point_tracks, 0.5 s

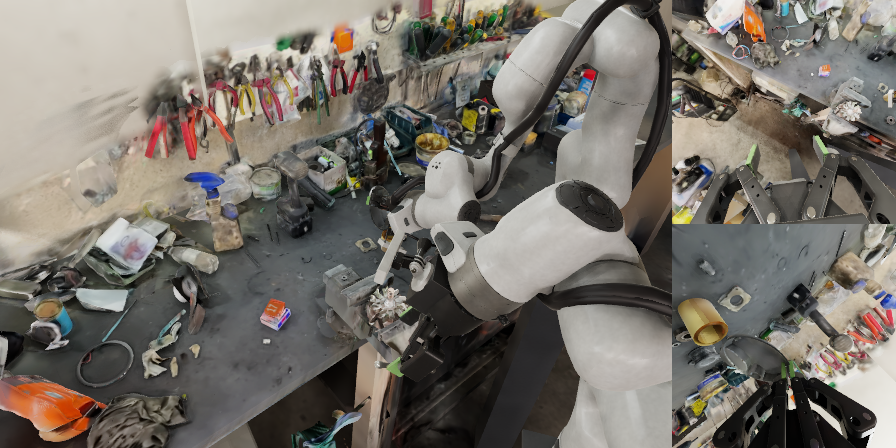R 97 -61 1352, -54 -13 83, -80 -20 -56, 6. L 91 175 725, -47 57 68, 29 -62 73, 87. Camera 997, 1 -77 -64
0: (401.2, 205.7, 1.253)
1: (375.7, 202.5, 1.360)
2: (368.3, 200.3, 1.345)
10: (450.7, 307.5, 0.644)
11: (405.8, 317.2, 0.764)
12: (391.1, 377.0, 0.686)

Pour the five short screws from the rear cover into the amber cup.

0: (404.8, 193.7, 1.262)
1: (379.1, 195.1, 1.369)
2: (373.8, 191.9, 1.360)
10: (450.7, 307.5, 0.644)
11: (405.8, 317.2, 0.764)
12: (391.1, 377.1, 0.686)
